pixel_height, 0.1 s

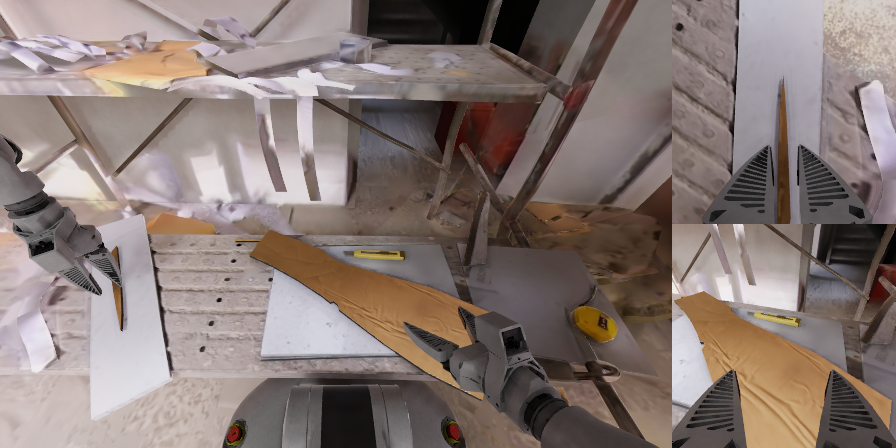R 212 551 265, -22 58 79, 96 0 27, 119. L -551 569 361, 3 100 -6, -83 -1 -56, 34. Base. Camera 630, 0 71 71, 100 0 0

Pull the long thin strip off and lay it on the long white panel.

R435320079500500500499 L101279086500500500502 B500500500
